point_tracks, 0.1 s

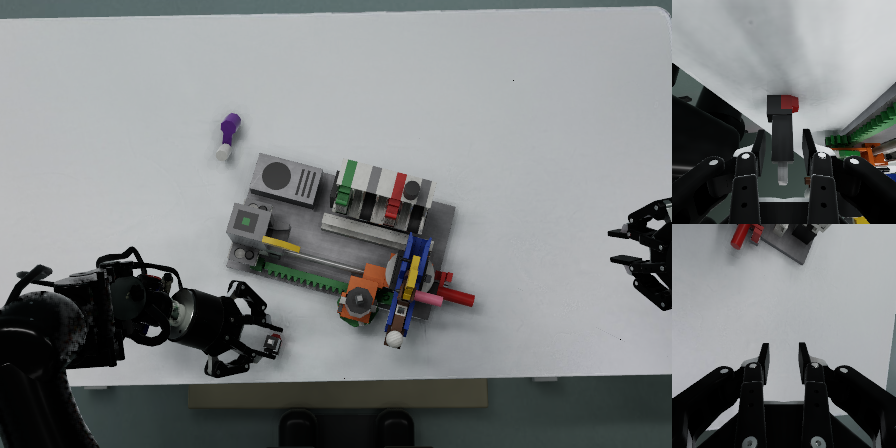R 368 29 1056, -37 -10 92, -12 -98 -15, 32. L -96 171 1187, 69 32 65, 26 -95 19, 37. Camera 1243, 0 -21 -98
0: (693.0, 258.9, 0.946)
1: (622.4, 265.7, 1.060)
2: (619.5, 226.8, 1.052)
10: (204.6, 321.8, 1.109)
11: (275.4, 322.6, 1.192)
12: (264.6, 360.7, 1.182)

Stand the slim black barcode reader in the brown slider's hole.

0: (693.0, 258.9, 0.946)
1: (622.4, 265.8, 1.060)
2: (619.5, 226.7, 1.052)
10: (208.2, 323.5, 1.112)
11: (278.1, 325.9, 1.195)
12: (267.9, 361.3, 1.185)
